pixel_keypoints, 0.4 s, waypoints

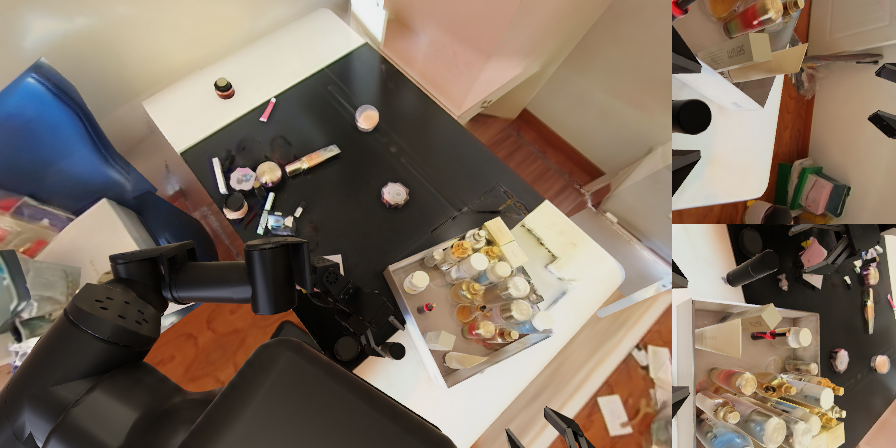R 323 337 525, -28 -35 89, 92 -37 14, 71. L 108 233 638, 65 69 34, -63 73 -27, 58. Camera 862, 0 -35 -94

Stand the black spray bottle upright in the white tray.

R766892500668819499715780501 L517622511541699509565649512
